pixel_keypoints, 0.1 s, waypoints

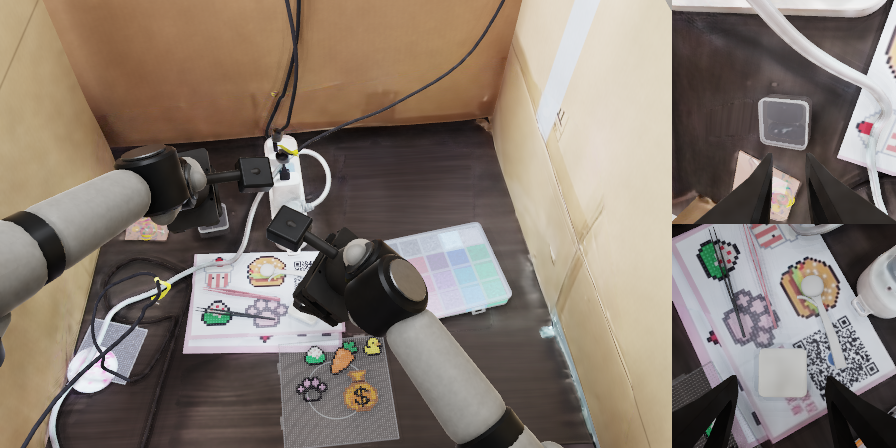R -32 85 866, -48 29 83, 45 -73 52, 55. L -185 -22 928, 5 25 97, 20 94 -26, 21. Camera 827, 0 -57 -82

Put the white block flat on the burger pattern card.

R536554480473625481500554484 L346437499372500499367455500
